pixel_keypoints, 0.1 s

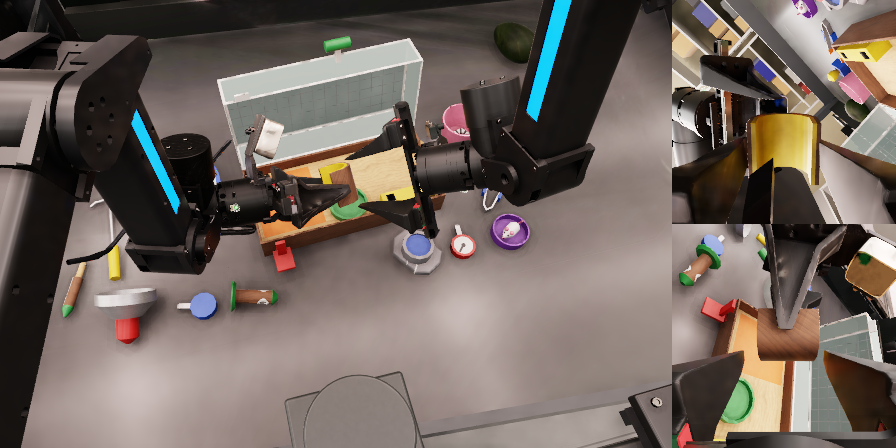R 31 -54 634, -86 9 50, -28 -90 -32, 63. L -5 -47 639, 94 -19 29, -33 -22 92, 50. Camera 713, 0 -48 -88

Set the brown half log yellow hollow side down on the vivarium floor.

R608419505527485505509390503 L404470500493444470499448532
